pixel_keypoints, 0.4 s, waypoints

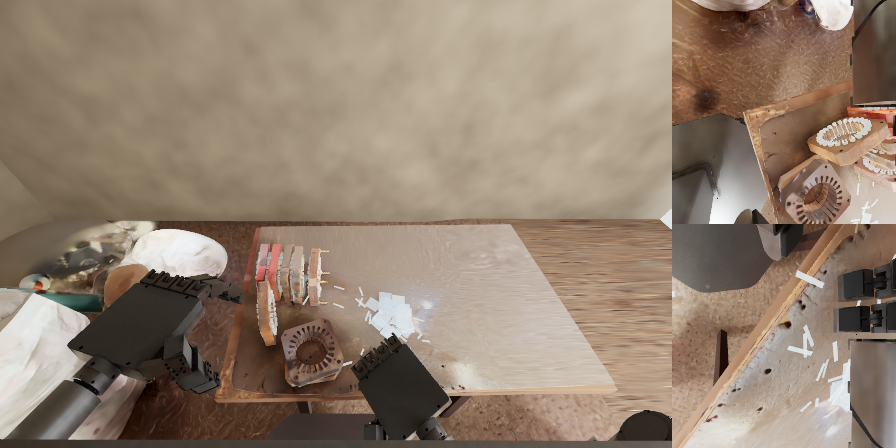R 111 383 651, 25 59 77, -19 81 -56, 56, tips -107 -42 149, -130 -99 147, -109 -120 150, -52 -80 42, -34 -101 42. L -234 227 525, 11 77 63, -41 -54 73, 132, tips -106 20 158, -179 163 137, -155 185 137, -47 84 40, -29 104 40. Base. Camera 758, 1 -72 -70

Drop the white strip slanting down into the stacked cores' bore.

R547760489546723508549786517t500501501i497497501m497496501r500500499l500500500 L341630500369639497375744505t501499500i500500500r500500499l500500500 B500500500
